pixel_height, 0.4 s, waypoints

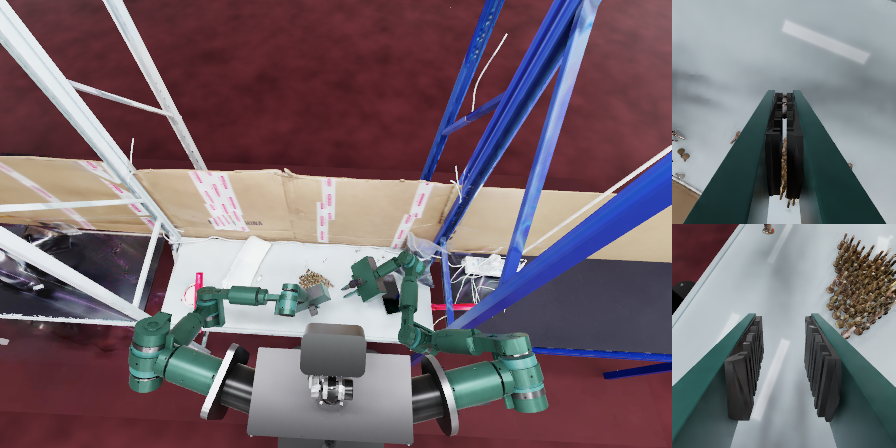R 54 1421 435, -67 71 -21, -30 -1 95, 24. L -61 1419 384, 24 97 7, -92 25 -29, 3. Camera 1517, 1 89 46, 100 -1 0

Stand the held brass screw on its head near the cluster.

R346292096500500500499 L312311062492500527498
